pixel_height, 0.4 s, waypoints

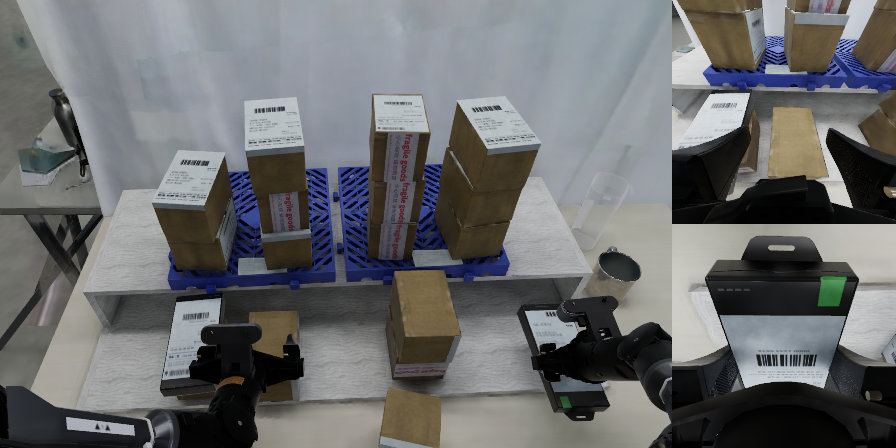R 372 713 396, -3 89 45, -100 -1 -5, 76. L -126 677 408, 3 50 86, 100 -4 0, 98. Camera 828, 0 71 71, 100 0 0

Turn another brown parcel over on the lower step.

R568357088499500499484 L266349140500498504501
